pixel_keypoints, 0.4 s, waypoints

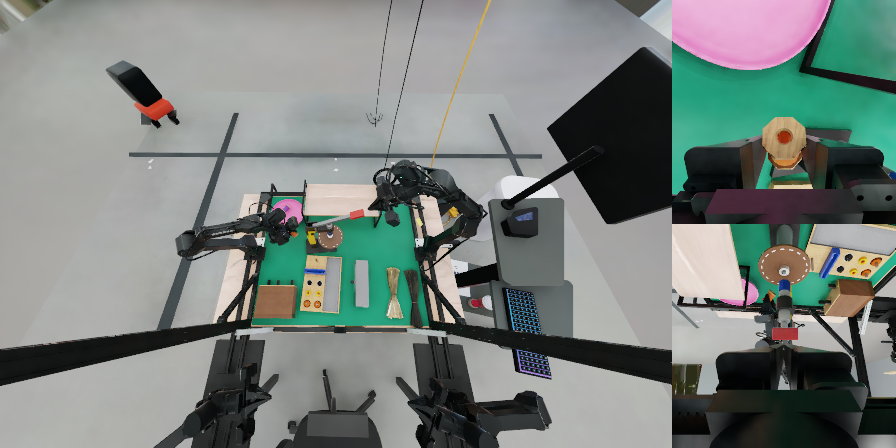R 132 -59 713, -74 34 59, 9 91 -41, 0. L -231 45 1008, 52 22 83, 78 -51 -35, 30. Camera 1024, 0 -41 -91

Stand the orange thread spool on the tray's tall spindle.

R564457499534474500535480500 L439517461460522464455521466
